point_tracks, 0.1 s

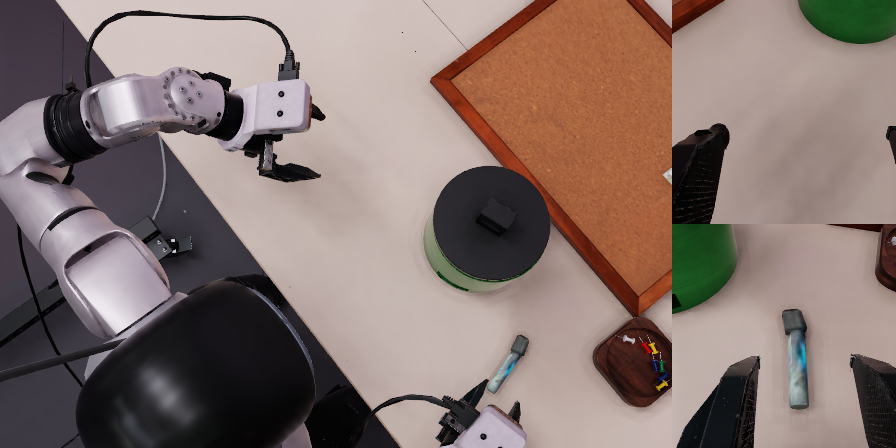R 180 195 826, 53 -58 62, 80 59 -13, 37. L -25 -89 834, 76 18 62, -5 97 -23, 64. Camera 931, 0 -22 -98
0: (450.8, 485.1, 0.752)
1: (476.8, 383.2, 0.830)
2: (519.1, 415.1, 0.823)
10: (222.0, 115.1, 0.759)
11: (311.4, 180.5, 0.824)
12: (315.5, 109.2, 0.844)

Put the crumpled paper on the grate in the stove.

done
